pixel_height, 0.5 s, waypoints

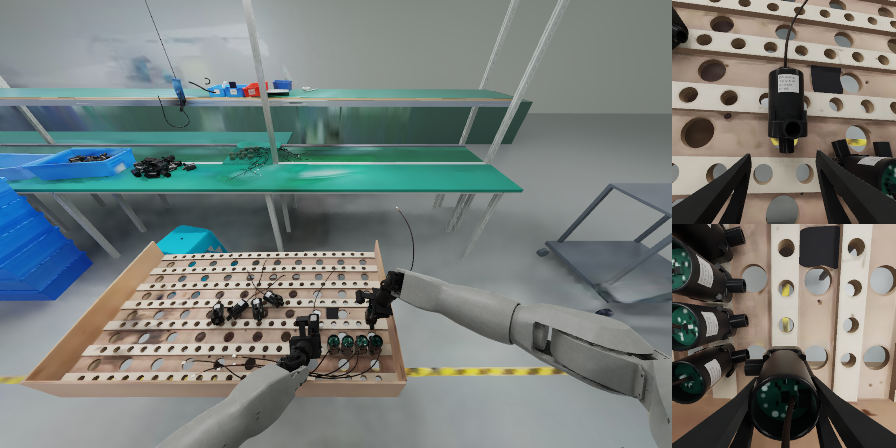R 149 814 432, -31 95 -1, -1 1 100, 44. L -97 848 348, 8 72 68, 99 -13 2, 57. Base. Camera 927, 0 64 77, 100 0 0

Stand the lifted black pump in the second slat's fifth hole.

R373313111500500500489 L310339068499500500501 B500500500
